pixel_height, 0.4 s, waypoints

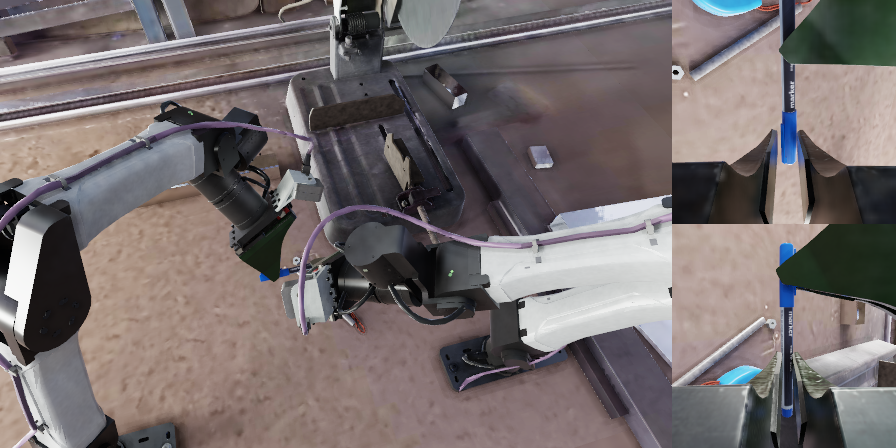R -30 604 309, -80 52 31, -19 -70 69, 9. L -95 603 307, 59 75 -30, 24 -51 -83, 16. Camera 717, 0 84 54, 100 0 0

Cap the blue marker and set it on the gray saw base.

R315268114499499501491 L272268114500500500528
